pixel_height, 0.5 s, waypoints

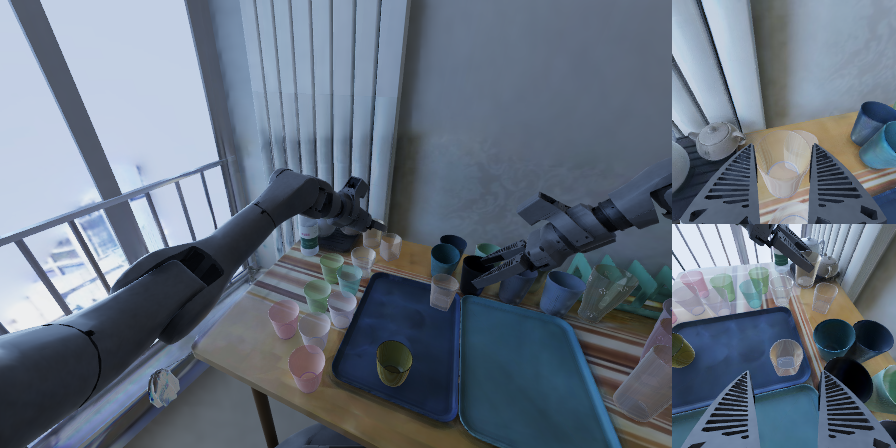R 351 422 505, -51 79 35, 57 1 82, 89. L 117 434 748, 51 58 63, 78 0 -63, 74. Base. Camera 580, 0 50 87, 100 0 0

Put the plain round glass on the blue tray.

R484271157500500500501 L383225192502520500493 B500500500
